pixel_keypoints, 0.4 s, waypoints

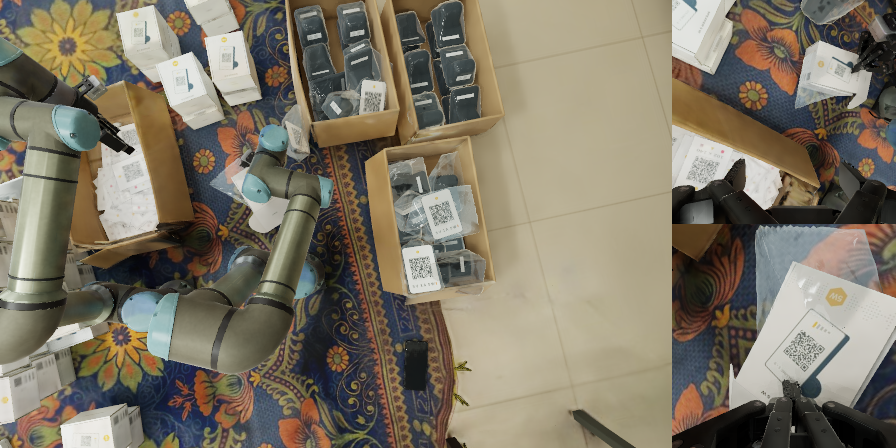R -236 -101 1134, -26 37 89, 46 -77 45, 2. L -560 -216 894, 22 29 93, 67 65 -36, 88. Camera 1240, 0 -7 -100

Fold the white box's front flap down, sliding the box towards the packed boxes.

R438447505433470509435466505 L249339500298395502282363499
